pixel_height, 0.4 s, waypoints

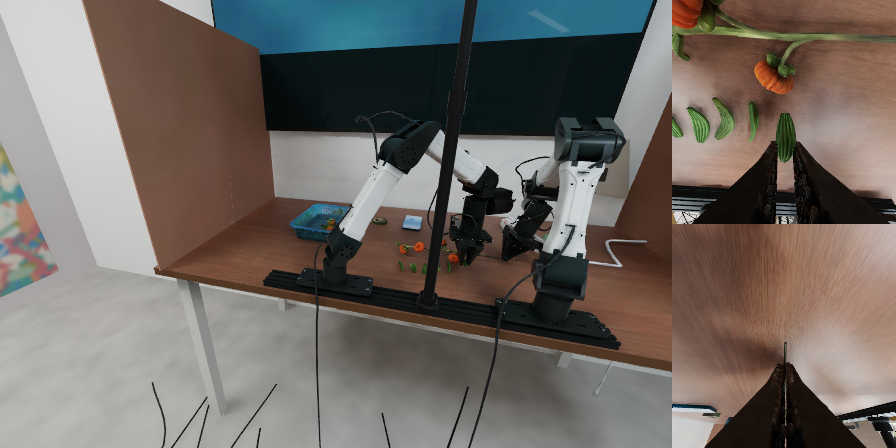R 553 438 778, -31 95 5, -16 0 -99, 1. L 385 412 713, 2 100 -1, 99 -2 -14, 17. Camera 459, 0 38 92, 100 0 0

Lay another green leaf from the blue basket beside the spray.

R506257021500500500499 L462265030500501503498
